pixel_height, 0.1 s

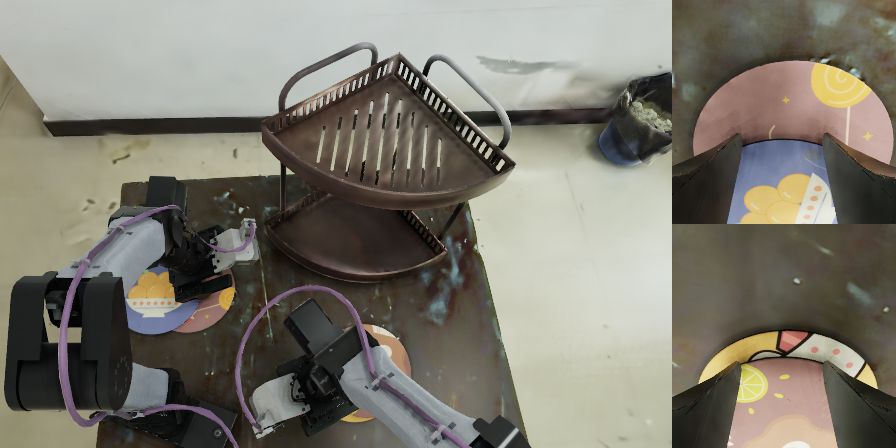R 35 873 108, -26 95 -14, -46 1 89, 62. L -193 875 301, 37 92 7, 23 -1 -97, 61. Camera 895, 5 90 43, 100 -6 0

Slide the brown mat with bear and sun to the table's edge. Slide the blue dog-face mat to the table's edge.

R317395027496497508500 L180278022500479501499
